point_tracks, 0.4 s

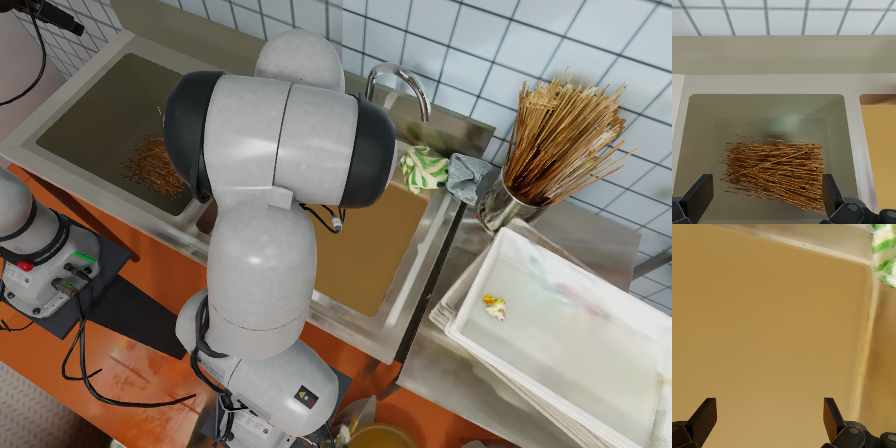R -8 -76 1051, 35 54 76, 86 14 -50, 89. L -533 -392 817, 24 2 97, 88 42 -23, 90. Camera 1208, 0 -45 -90
0: (314.2, 163.0, 0.959)
1: (314.8, 191.8, 1.078)
2: (351.6, 196.4, 1.024)
10: (3.1, -9.6, 0.700)
11: (85.9, 33.8, 0.804)
12: (45.3, 16.5, 0.829)

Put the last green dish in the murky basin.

0: (313.6, 163.6, 0.937)
1: (313.4, 192.5, 1.056)
2: (351.3, 197.7, 1.004)
